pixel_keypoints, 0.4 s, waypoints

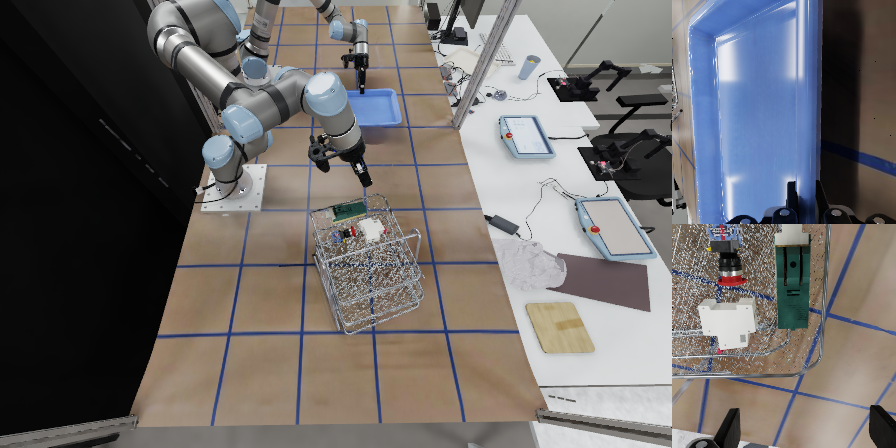R 77 -144 821, 33 37 87, -29 -83 47, 86. L 131 -667 1443, 4 99 12, -1 -12 99, 13. Camera 1005, -1 -49 -87

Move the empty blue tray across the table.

R515388499532445502521406497 L522277489522315482523314492
